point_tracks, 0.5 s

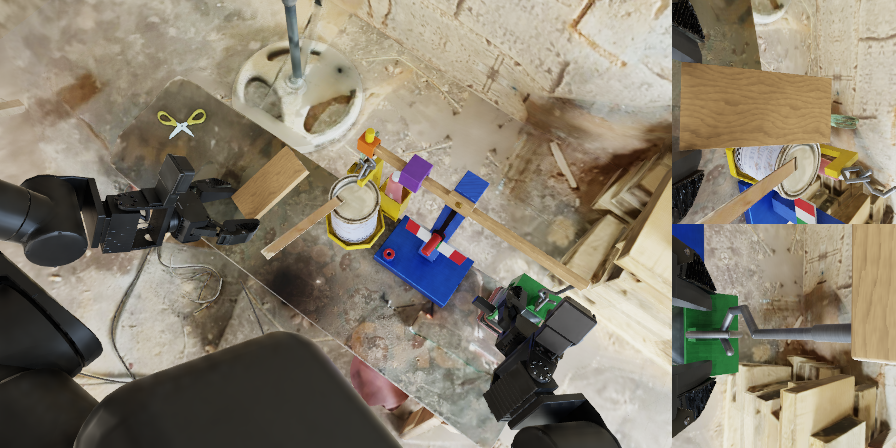R 368 146 806, 48 -34 81, 79 58 -22, 47. L -172 -34 864, 67 -14 73, 58 71 -39, 72. Camera 995, 0 -36 -93
0: (529.0, 340.2, 0.709)
1: (520.9, 292.8, 0.813)
2: (553.3, 315.2, 0.799)
10: (193.1, 214.3, 0.776)
11: (260.5, 223.2, 0.846)
12: (236.8, 190.6, 0.882)

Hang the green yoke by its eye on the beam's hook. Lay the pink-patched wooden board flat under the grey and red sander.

0: (527.6, 361.9, 0.653)
1: (504.5, 302.2, 0.763)
2: (557.7, 337.5, 0.745)
10: (210.1, 240.5, 0.767)
11: (274.6, 230.3, 0.831)
12: (261.9, 207.6, 0.841)
